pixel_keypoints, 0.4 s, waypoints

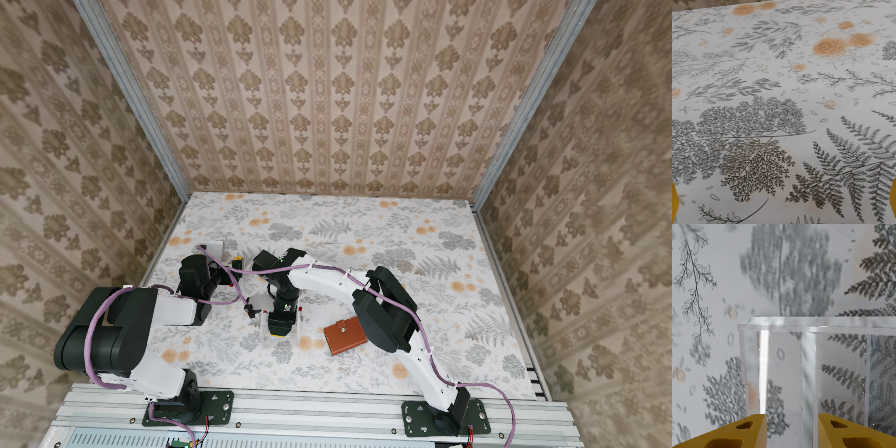R -155 281 798, -27 83 48, -4 -51 86, 21. L -354 106 909, -5 -43 90, 99 8 9, 93. Camera 837, 1 -65 -76

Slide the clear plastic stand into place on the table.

R451611512444661523445653501 L372587500
